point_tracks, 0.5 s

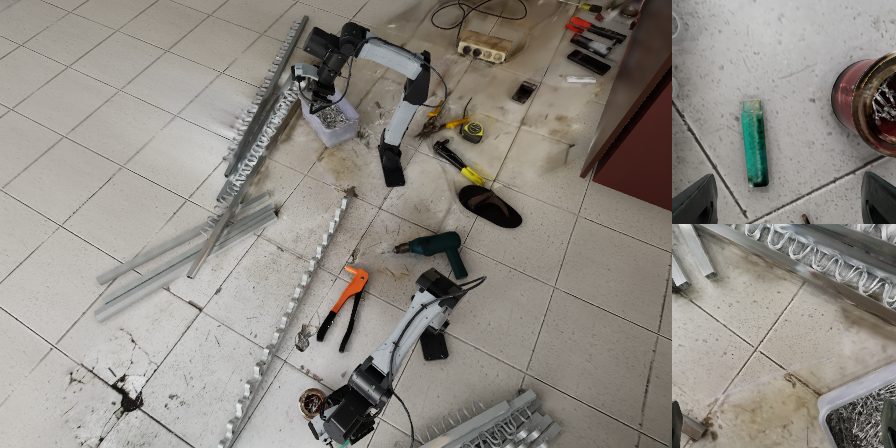R -77 -392 1402, -48 52 70, -12 -84 53, 98. L 15 476 1073, -25 62 74, -55 -72 42, 71. Camera 1282, 0 -53 -85
0: (329.5, 70.4, 1.317)
1: (313.2, 112.6, 1.370)
2: (309.8, 86.8, 1.433)
10: (356.4, 405.4, 0.984)
11: (332.0, 404.7, 1.092)
12: (353.0, 439.0, 1.054)

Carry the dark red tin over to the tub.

0: (329.6, 70.3, 1.317)
1: (313.3, 112.7, 1.370)
2: (309.8, 86.8, 1.433)
10: (358.8, 380.0, 1.035)
11: (317.7, 382.2, 1.118)
12: (340.4, 427.4, 1.064)
